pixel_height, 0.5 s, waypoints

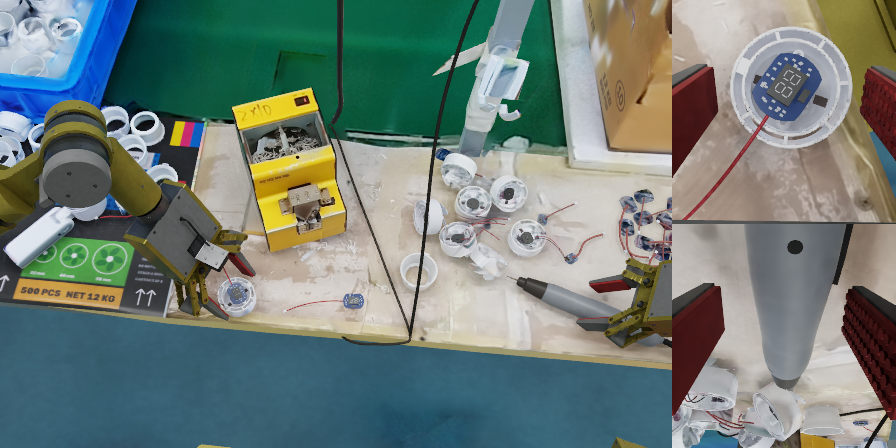R 368 917 331, -48 85 23, -42 0 -91, 55. L -146 914 349, 38 91 -18, -46 1 -89, 65. Camera 947, 0 89 45, 100 0 0

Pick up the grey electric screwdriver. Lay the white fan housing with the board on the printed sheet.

R591307021500500500494 L236297018500500500494
